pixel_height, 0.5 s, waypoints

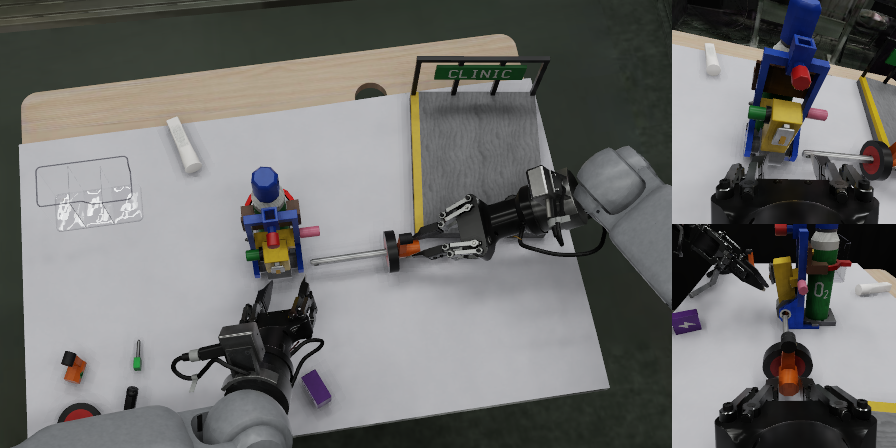R 107 1236 423, -86 50 -13, -14 0 99, 21. L -65 1194 358, 11 62 78, 96 -26 8, 46. Camera 1270, 0 94 35, 100 0 0

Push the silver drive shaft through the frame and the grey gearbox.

R412248033500500500479 L278273081502494528499
